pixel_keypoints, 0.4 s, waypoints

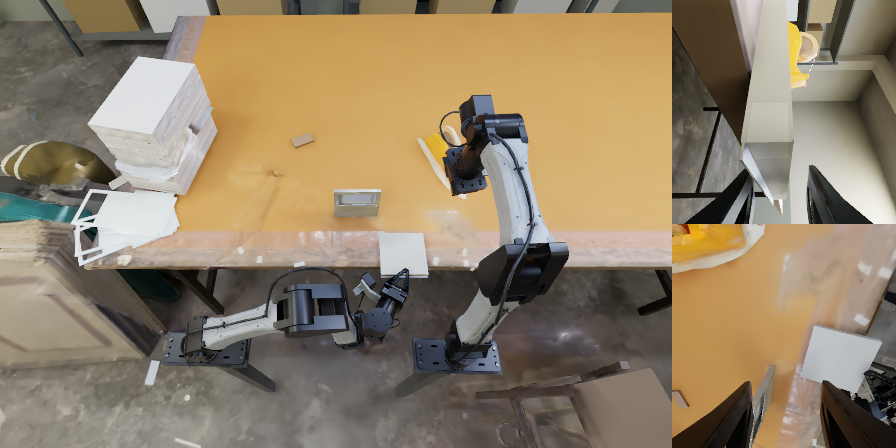R 281 -97 864, 0 27 96, 18 95 -26, 45. L 186 143 999, 50 -76 42, -1 -49 -87, 37. Camera 950, -1 -49 -87

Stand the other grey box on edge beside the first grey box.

R635407500613419501621460499 L548629504569570509566579501
